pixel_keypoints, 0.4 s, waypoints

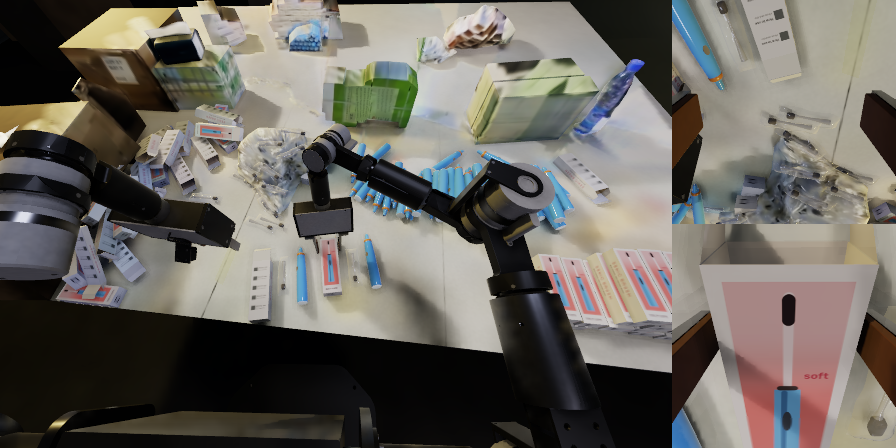R -21 68 732, 7 69 72, 99 -11 1, 57. L -234 38 509, 9 34 94, -98 -12 13, 65. Base. Head 0 46. Camera 686, -5 -52 -85

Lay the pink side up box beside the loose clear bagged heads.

R488488490477536491507531491 L343498498362524499404533498 B500500500 E500499
